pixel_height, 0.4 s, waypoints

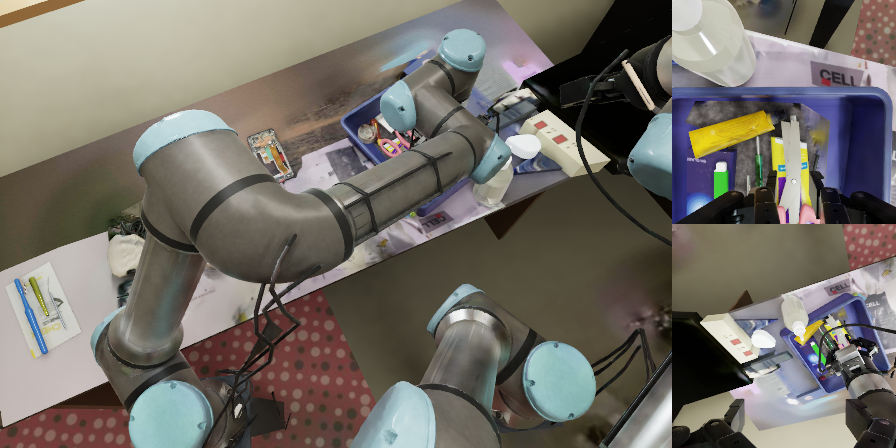R 368 524 424, -3 88 48, -100 2 -9, 87. L 201 859 546, 0 100 0, -79 0 -61, 32. Camera 957, -2 92 39, 100 2 0

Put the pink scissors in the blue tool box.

L434144131500500500501
